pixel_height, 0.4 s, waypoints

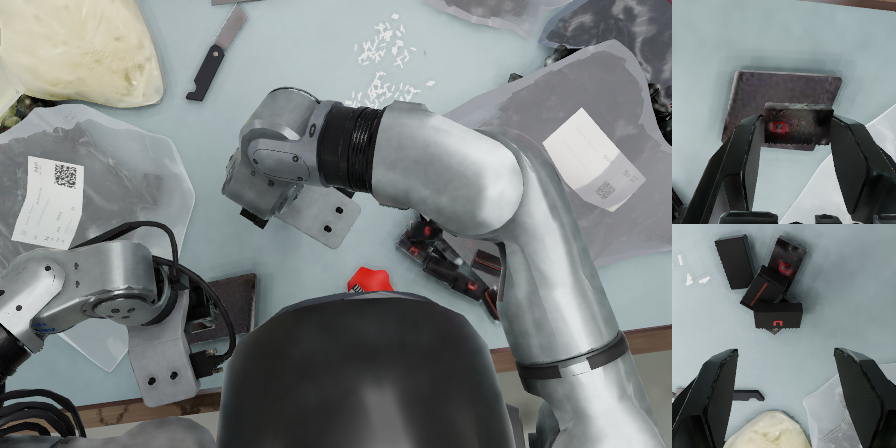R -67 615 150, -5 97 22, -56 16 -82, 54. L -151 631 0, 12 97 -20, -97 7 -24, 37. Camera 698, 0 99 16, 100 0 0

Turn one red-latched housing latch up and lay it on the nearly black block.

R273176083503501497501 L189327059501503506488
